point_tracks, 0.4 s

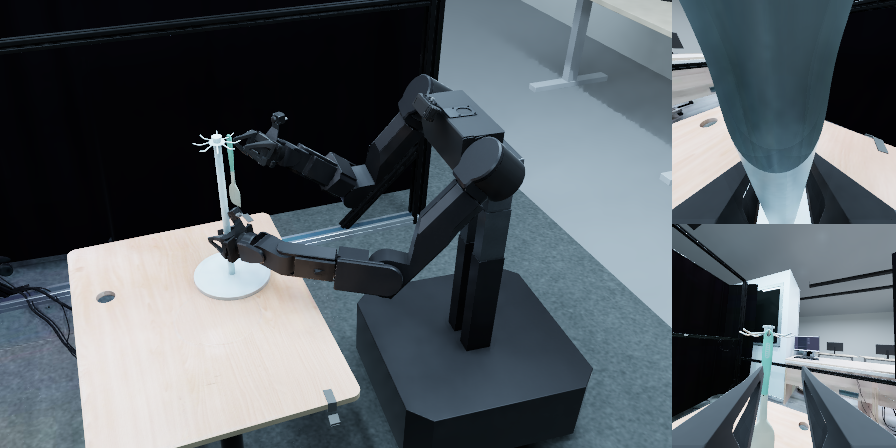R -241 -203 1826, -62 -5 -79, -68 -47 56, 44. L -320 34 1907, -84 -18 52, 53 -49 69, 36. Base. Camera 1219, 0 -83 -56
0: (274.0, 151.0, 1.920)
1: (249.6, 149.8, 1.808)
2: (234.5, 139.7, 1.844)
10: (251.2, 245.7, 1.845)
11: (223.3, 231.6, 1.926)
12: (209.6, 242.1, 1.887)
base: (0.000, 0.000, 0.000)

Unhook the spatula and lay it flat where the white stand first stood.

0: (274.0, 151.0, 1.920)
1: (249.7, 149.8, 1.807)
2: (234.4, 139.6, 1.844)
10: (256.4, 255.1, 1.847)
11: (229.4, 240.0, 1.932)
12: (213.8, 252.3, 1.887)
